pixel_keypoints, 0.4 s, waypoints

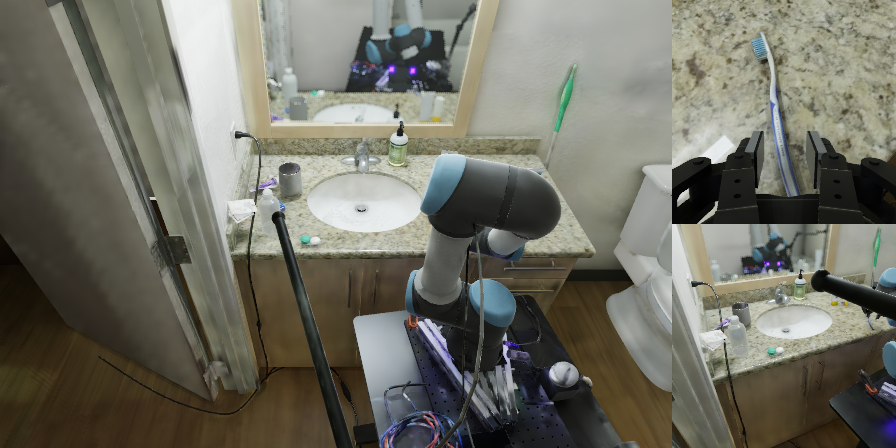R 435 8 1395, 39 32 86, 71 49 -50, 29. Camera 1015, 1 -73 -69

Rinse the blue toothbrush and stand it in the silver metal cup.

R628487504627500503640511504
